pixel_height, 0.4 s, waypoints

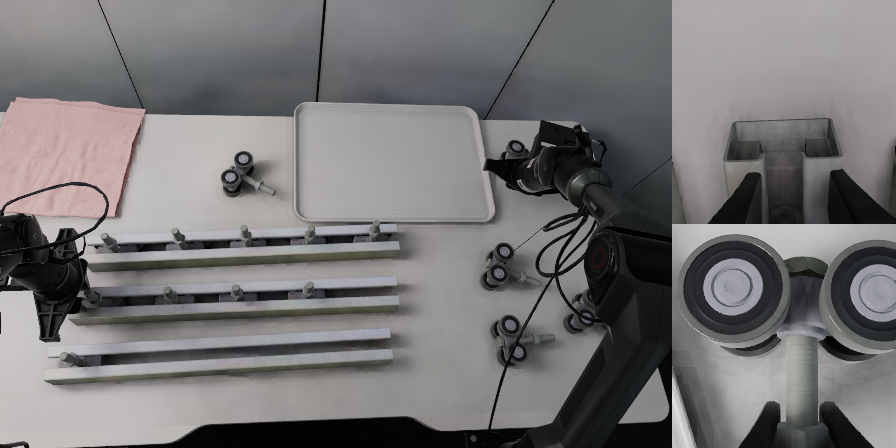R 420 810 482, 13 90 41, 96 -1 -28, 16. L -334 789 225, 0 100 0, -5 0 100, 30. Camera 843, 8 90 42, 100 -9 0

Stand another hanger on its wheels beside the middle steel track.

R507195069486495505484 L080302043497499500501
